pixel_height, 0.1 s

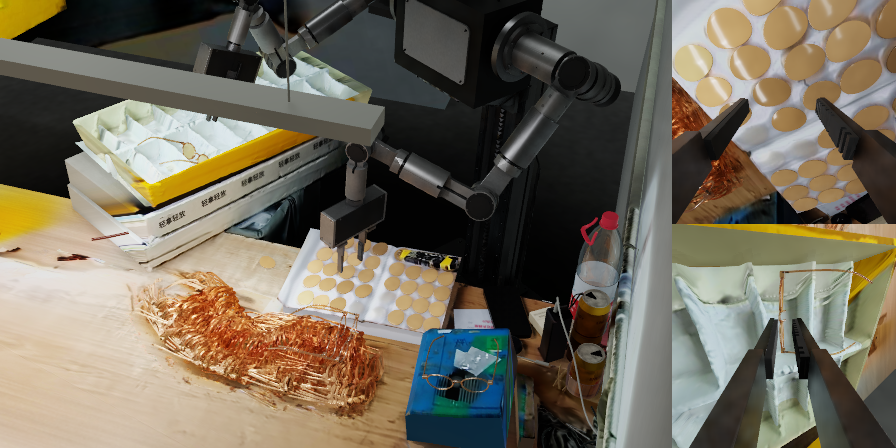R -305 1062 1791, -33 90 -28, -69 -43 -58, 12. L 33 1255 1466, -4 100 2, 74 2 68, 56. Camera 1375, 0 62 79, 100 0 0

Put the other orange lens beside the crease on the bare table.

R213117311499500500499 L362269112497508495501
